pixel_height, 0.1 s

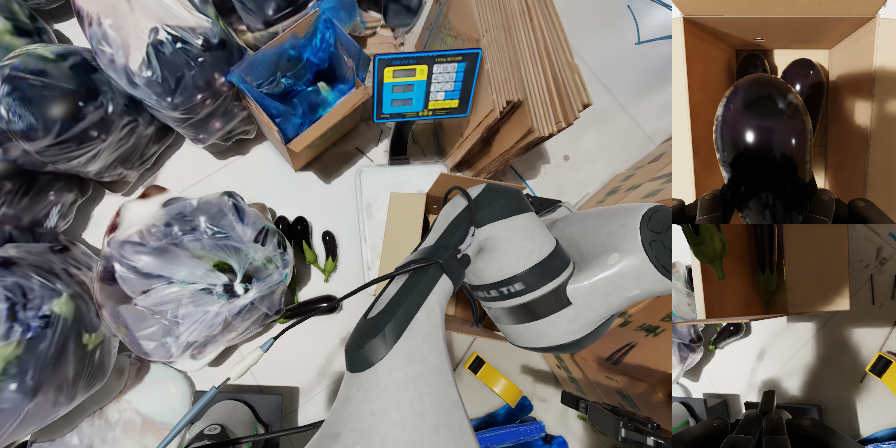R 396 496 -221, -48 87 12, 84 50 -22, 0. L 282 576 17, 0 100 0, 99 0 -17, 53. Camera 927, 1 99 15, 100 -1 0

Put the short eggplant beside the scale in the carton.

R571400431500500500501 L461258309500500500461
